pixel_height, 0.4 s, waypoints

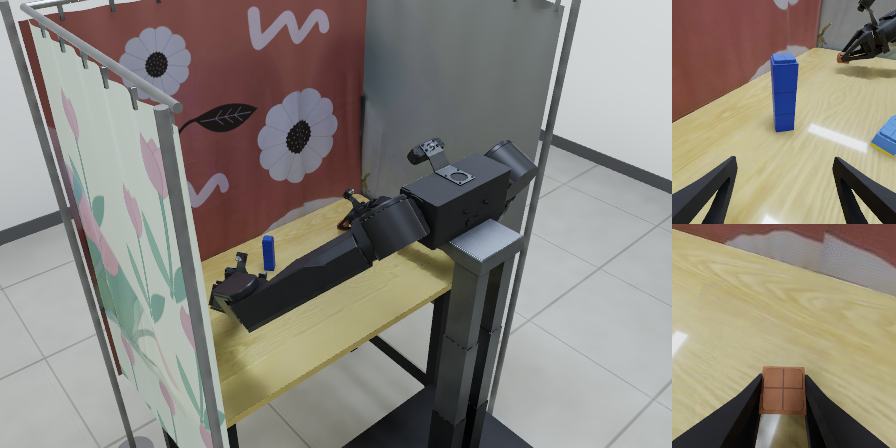R 26 1221 1784, -72 61 33, 43 1 90, 30. L -249 1190 1476, 27 24 93, 96 0 -28, 75. Camera 1269, 0 56 83, 100 0 0

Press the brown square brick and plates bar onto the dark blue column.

R342243058501449500470 L253273080500500500501
